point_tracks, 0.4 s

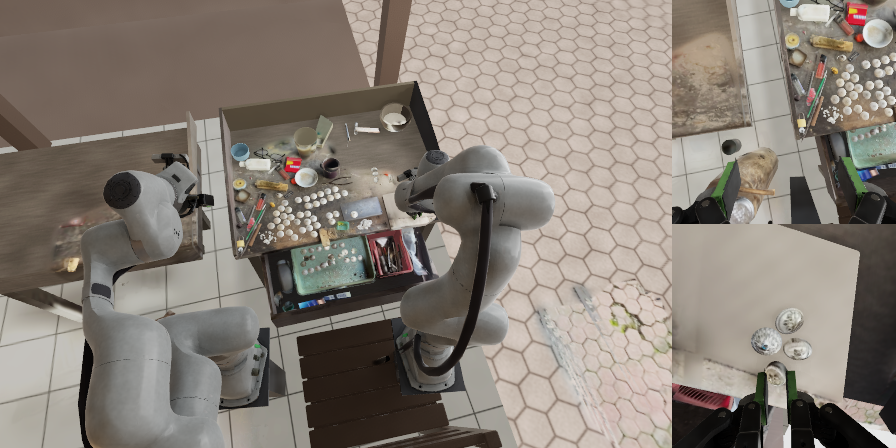R 306 -38 1377, 1 47 88, 87 -44 22, 19. L -397 -55 997, -3 1 100, 100 -7 3, 88. Camera 1238, 0 -47 -88
0: (422.7, 197.2, 1.271)
1: (412.1, 216.2, 1.372)
2: (420.6, 211.8, 1.381)
10: (173.6, 200.7, 0.877)
11: (211.6, 202.7, 0.998)
12: (172.2, 205.3, 0.995)

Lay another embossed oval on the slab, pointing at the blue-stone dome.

0: (422.8, 196.9, 1.267)
1: (414.2, 214.9, 1.371)
2: (418.6, 212.6, 1.375)
